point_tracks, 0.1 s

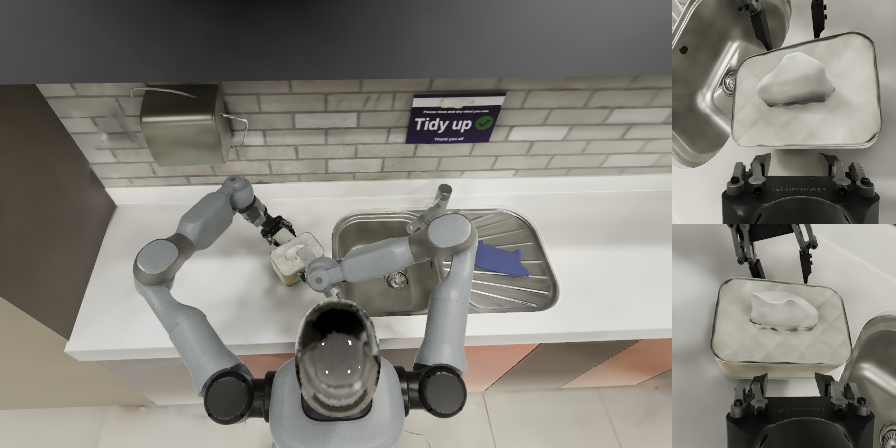R -88 153 1365, -17 5 98, 82 -55 17, 57. L -166 64 1432, 48 53 70, -75 66 1, 57. Camera 1281, 1 -57 -82
0: (314.4, 271.3, 1.247)
1: (300.7, 275.6, 1.358)
2: (319.6, 262.6, 1.371)
10: (269.5, 224.1, 1.348)
11: (281.3, 249.1, 1.433)
12: (297.6, 234.8, 1.432)

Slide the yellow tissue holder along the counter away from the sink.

0: (318.7, 271.0, 1.251)
1: (300.7, 276.8, 1.355)
2: (319.8, 265.2, 1.377)
10: (263.2, 222.0, 1.331)
11: (275.6, 247.3, 1.416)
12: (291.9, 232.9, 1.415)
